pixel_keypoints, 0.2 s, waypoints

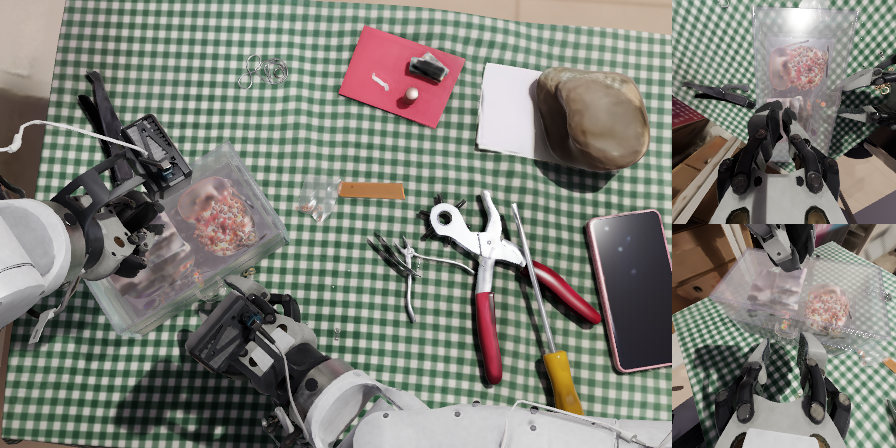R -121 81 881, -69 -51 51, 65 -75 13, 38. L -190 3 848, 34 -10 93, 59 79 -13, 0. Camera 941, 0 -17 -99

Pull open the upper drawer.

R459714485361644485402575486 L239529503319521503308498503
